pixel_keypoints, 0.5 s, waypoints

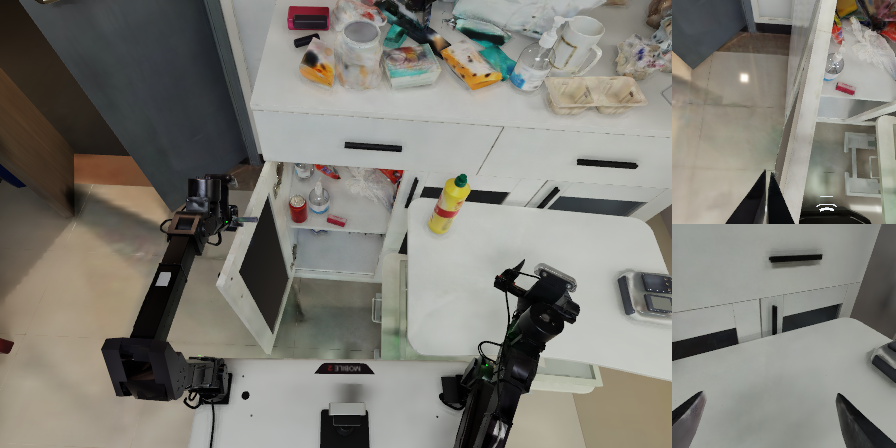R 457 112 834, 52 -63 57, 84 47 -25, 87. L -261 -21 920, 1 -11 99, 100 5 -1, 0. Camera 949, 2 -50 -87

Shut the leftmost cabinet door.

R692635494681552491731591489 L369522565391513557381512557
